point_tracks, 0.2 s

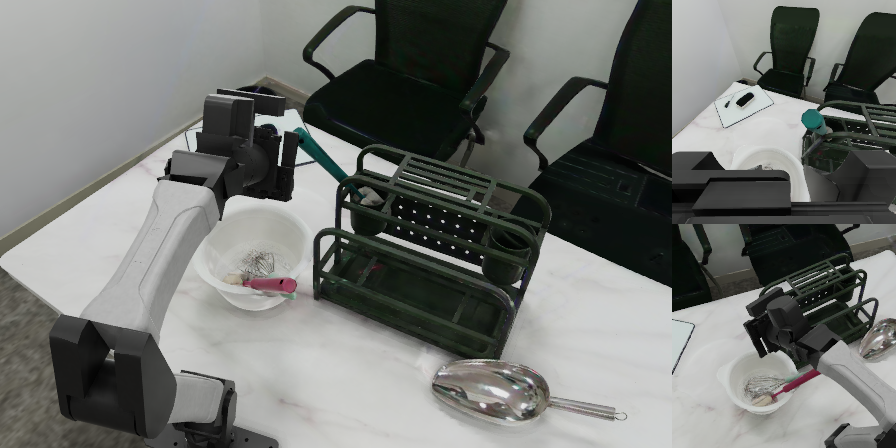R -103 -63 913, 27 -21 94, 96 19 -23, 63. Camera 879, 0 -69 -72
0: (238.9, 196.7, 0.800)
1: (247.0, 179.9, 0.923)
2: (295.6, 188.9, 0.904)

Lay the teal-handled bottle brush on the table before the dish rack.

0: (235.1, 210.2, 0.802)
1: (250.4, 184.4, 0.921)
2: (297.9, 189.6, 0.893)
